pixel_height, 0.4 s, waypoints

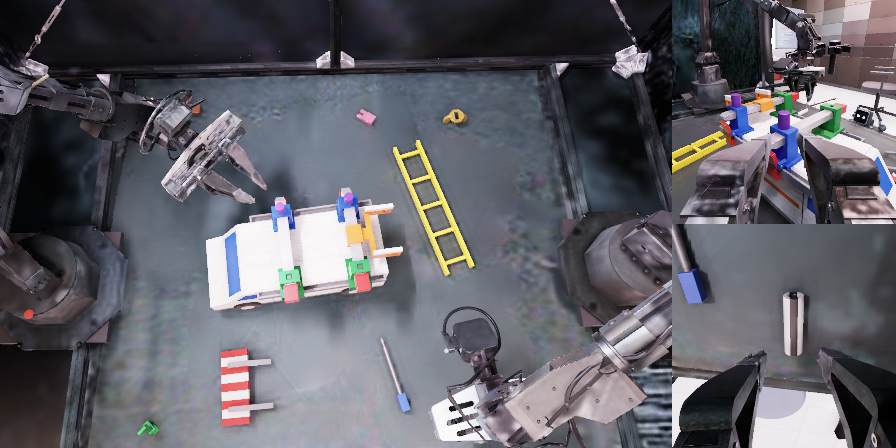R 202 757 -25, -1 100 -1, 97 2 23, 36. L -114 662 289, 80 -4 -59, -59 0 -81, 22. Camera 822, 1 94 34, 100 -1 0

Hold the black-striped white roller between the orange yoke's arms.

R473416061501500498499 L255190160500500500499
